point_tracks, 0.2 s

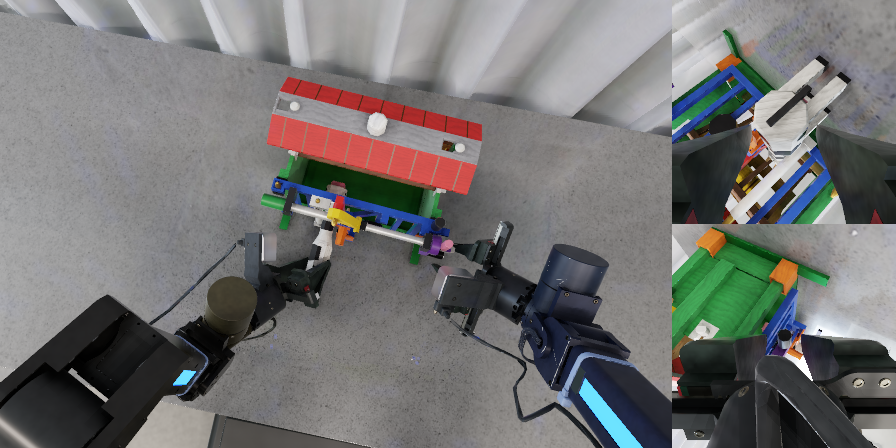R 159 48 664, -60 -39 70, -24 92 31, 34. L -35 66 716, 67 -44 60, -67 -3 74, 52. Camera 768, 1 -21 -98
0: (514.3, 296.9, 0.580)
1: (448.9, 239.8, 0.656)
2: (437.6, 272.8, 0.672)
10: (256.0, 306.7, 0.645)
11: (300.6, 263.4, 0.743)
12: (329.1, 267.7, 0.690)

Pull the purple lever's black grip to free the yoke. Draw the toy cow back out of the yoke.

0: (514.3, 297.0, 0.580)
1: (448.6, 240.9, 0.656)
2: (438.0, 271.5, 0.672)
10: (255.9, 306.7, 0.645)
11: (301.2, 263.5, 0.741)
12: (328.3, 267.6, 0.691)
